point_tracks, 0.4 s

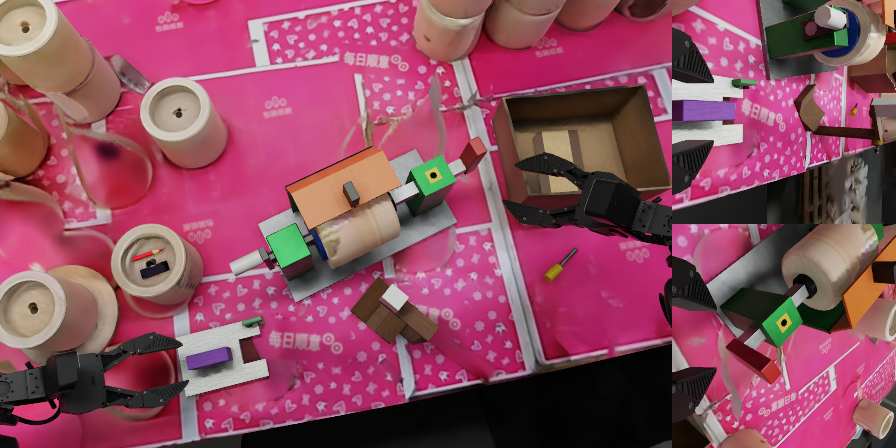R 290 -62 884, -61 -24 76, 32 -95 -4, 55. L -255 227 891, 80 -5 60, 24 94 -25, 54. Camera 1021, 0 -25 -97
0: (588.9, 201.1, 0.793)
1: (509.5, 207.8, 0.886)
2: (525.0, 163.3, 0.882)
10: (99.8, 380.9, 0.819)
11: (182.1, 388.0, 0.882)
12: (174.3, 341.9, 0.900)

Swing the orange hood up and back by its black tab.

0: (561.8, 184.5, 0.815)
1: (478.8, 174.8, 0.880)
2: (505.0, 139.7, 0.893)
10: (99.7, 381.0, 0.819)
11: (182.1, 388.3, 0.882)
12: (174.2, 341.8, 0.900)
